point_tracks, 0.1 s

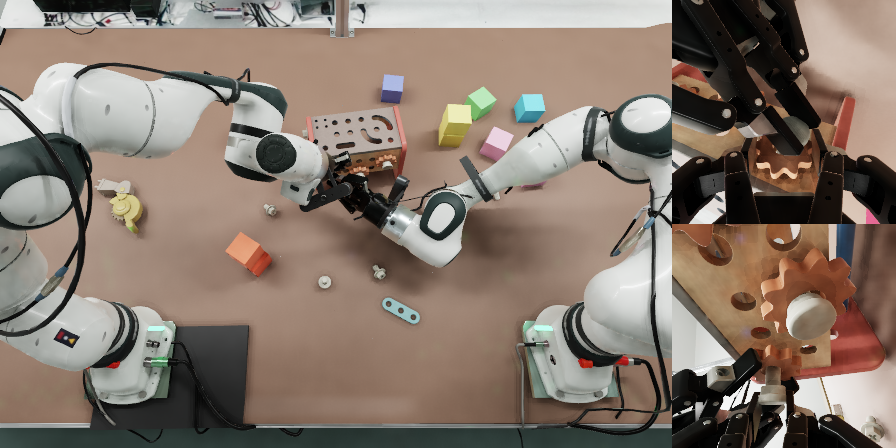R -8 -113 1021, -81 -56 18, -17 51 84, 25. L -6 -138 1033, 28 -4 96, -90 35 28, 51. Camera 1040, 0 -35 -94
0: (371.7, 205.5, 1.000)
1: (334.2, 174.2, 1.002)
2: (331.4, 184.9, 1.040)
10: (318.6, 166.2, 0.919)
11: (321.6, 175.8, 1.043)
12: (346.2, 165.3, 1.023)

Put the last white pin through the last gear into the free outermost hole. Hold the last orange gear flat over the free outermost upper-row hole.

0: (371.4, 205.6, 1.000)
1: (333.3, 177.2, 1.013)
2: (332.0, 182.0, 1.030)
10: (318.6, 166.2, 0.919)
11: (328.5, 172.9, 1.038)
12: (339.2, 168.4, 1.029)
